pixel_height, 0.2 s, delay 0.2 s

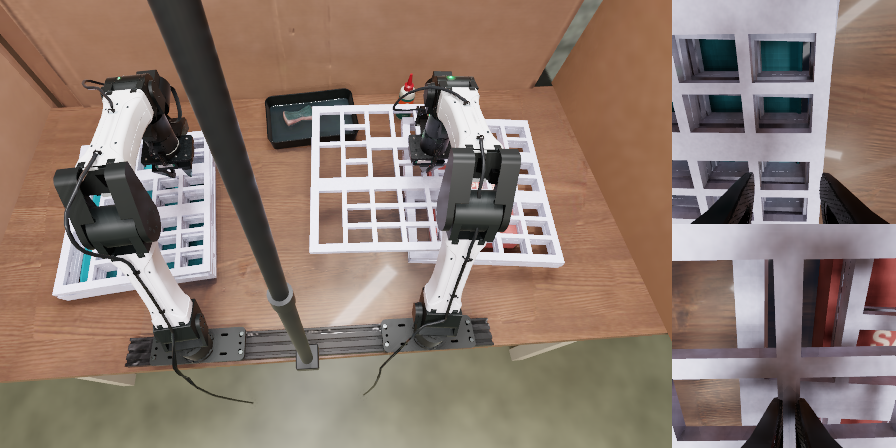R 209 736 541, 2 100 5, 100 -2 1, 9. L -362 708 511, -3 100 3, 99 3 14, 35. Camera 873, -1 88 47, 100 1 0

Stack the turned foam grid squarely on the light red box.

R445171132501498502491 L161179155503502498499
